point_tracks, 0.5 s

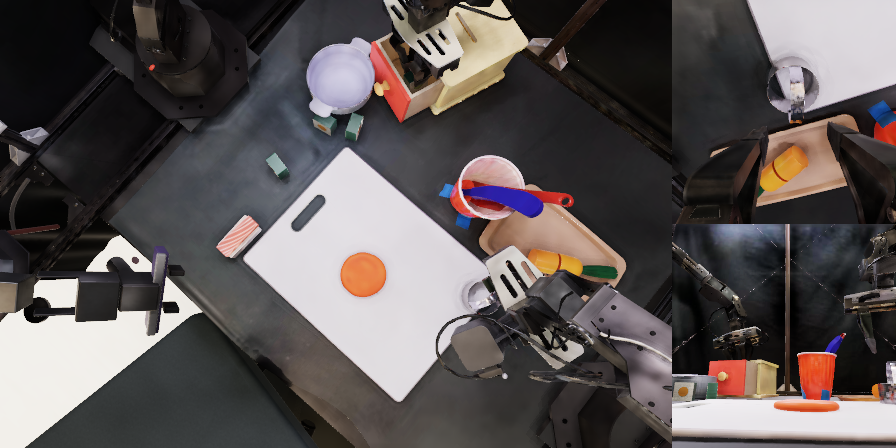R 243 108 584, 1 13 99, -52 -85 12, 45. L 128 -244 659, 17 29 94, -47 -82 34, 20. Camera 705, -2 -13 -99
0: (545.5, 304.6, 0.465)
1: (516.9, 318.4, 0.580)
2: (491.3, 279.2, 0.588)
10: (415.4, 18.3, 0.546)
11: (407.7, 66.5, 0.666)
12: (420.7, 83.4, 0.652)

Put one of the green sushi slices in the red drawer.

0: (545.5, 304.5, 0.465)
1: (516.7, 318.1, 0.580)
2: (491.5, 279.5, 0.588)
10: (413.2, 24.4, 0.554)
11: (407.4, 75.2, 0.671)
12: (413.7, 83.7, 0.664)
